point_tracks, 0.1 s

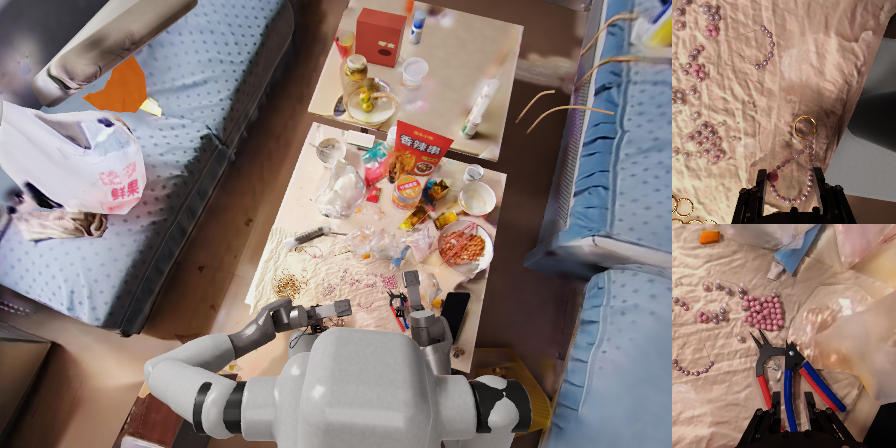R 231 276 1309, -2 0 100, 100 -8 2, 23. L -40 316 1309, 34 26 90, 20 92 -34, 48. Camera 1389, -1 -34 -94
0: (413.7, 316.0, 1.189)
1: (399.4, 308.1, 1.308)
2: (412.4, 307.0, 1.309)
10: (309.2, 317.7, 1.201)
11: (325.8, 329.9, 1.298)
12: (322.0, 309.4, 1.321)

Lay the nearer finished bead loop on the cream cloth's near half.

0: (413.6, 316.4, 1.190)
1: (399.6, 308.7, 1.310)
2: (412.1, 307.6, 1.310)
10: (310.9, 320.0, 1.208)
11: (326.3, 330.6, 1.306)
12: (324.3, 314.1, 1.324)
